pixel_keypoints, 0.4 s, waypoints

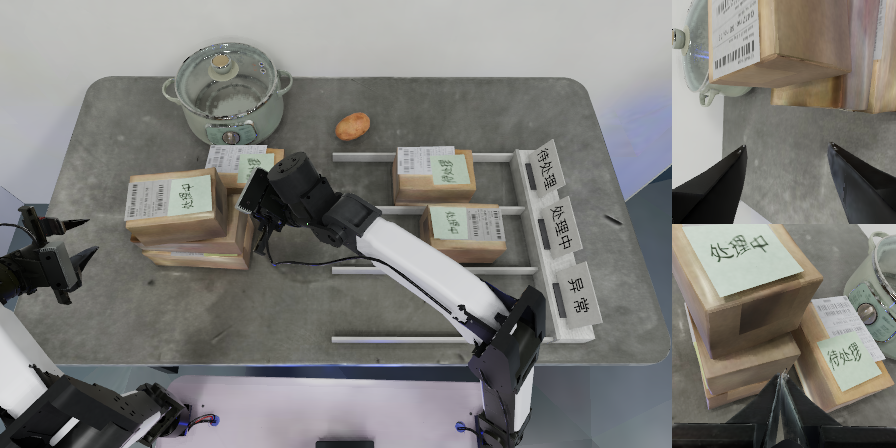R -142 -37 756, -66 -10 74, 39 -90 22, 0. L -427 20 739, 32 -41 86, 8 91 40, 50. Camera 902, 0 -44 -90

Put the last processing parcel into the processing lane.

R453475516412473515417459514 L199564516269541514256484511
